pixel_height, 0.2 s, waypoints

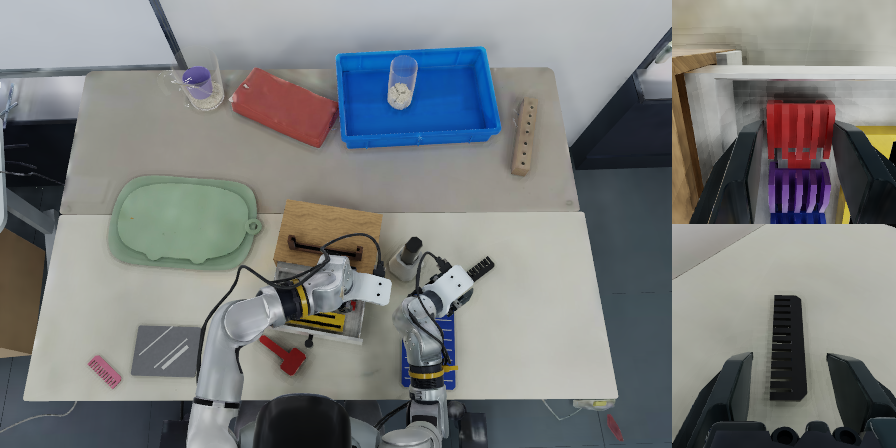R 249 1042 269, 69 50 52, 60 0 -80, 43. L 21 1014 225, 17 98 -4, -17 -1 -99, 36. Camera 1085, -1 94 35, 100 1 0

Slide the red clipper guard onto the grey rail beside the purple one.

R461281043500500500499 L347299071500501499464
